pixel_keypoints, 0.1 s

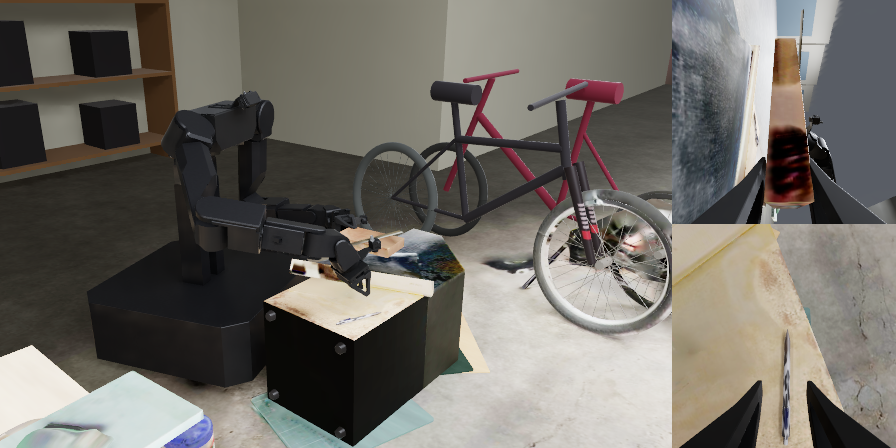R 72 174 1613, 43 74 51, 48 29 -83, 34. L 57 27 1963, 48 31 -83, 1 -94 -34, 31. Camera 802, 0 -94 -34

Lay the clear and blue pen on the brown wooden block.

R505558500518600502529613497 L500496500518508503517516497
